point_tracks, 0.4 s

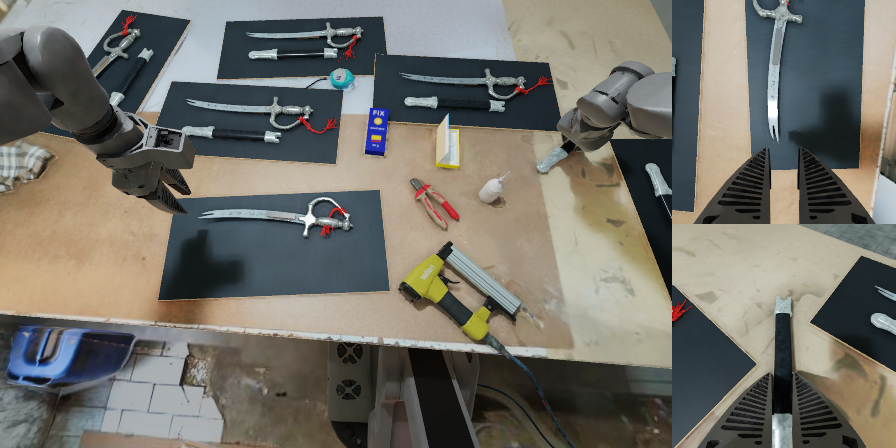R 616 -212 824, 45 1 89, 60 74 -31, 23. L -316 -48 651, 2 37 93, 1 93 -37, 37. Camera 719, -2 -38 -93
0: (584.9, 129.5, 0.717)
1: (566.2, 137.0, 0.831)
2: (580.1, 148.0, 0.817)
10: (148.5, 169.5, 0.539)
11: (179.4, 213.3, 0.640)
12: (184.0, 188.4, 0.661)

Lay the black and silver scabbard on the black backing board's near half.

0: (615.1, 109.2, 0.639)
1: (591.4, 121.7, 0.751)
2: (599.3, 126.5, 0.745)
10: (148.5, 169.6, 0.539)
11: (179.4, 213.6, 0.640)
12: (184.1, 188.2, 0.662)
